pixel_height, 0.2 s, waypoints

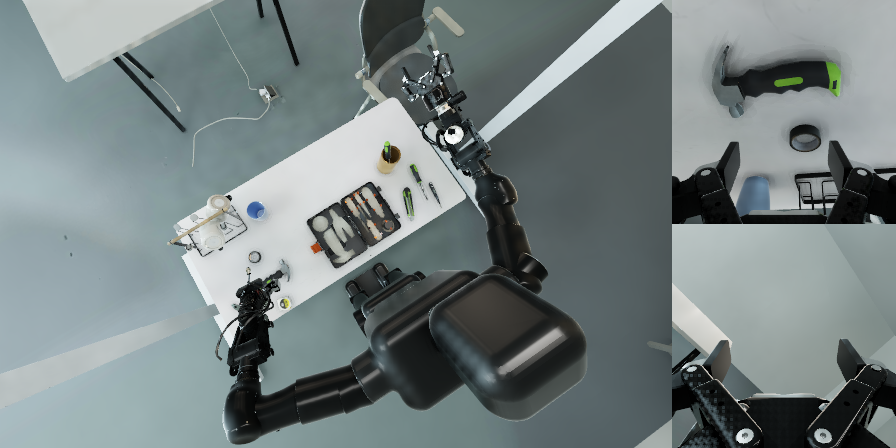R 234 709 615, -54 -27 80, 64 -75 18, 88. L -287 1054 -79, -14 91 38, -92 3 -39, 72. Camera 1180, -1 99 15, 100 1 0

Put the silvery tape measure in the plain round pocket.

L266284114495506500501
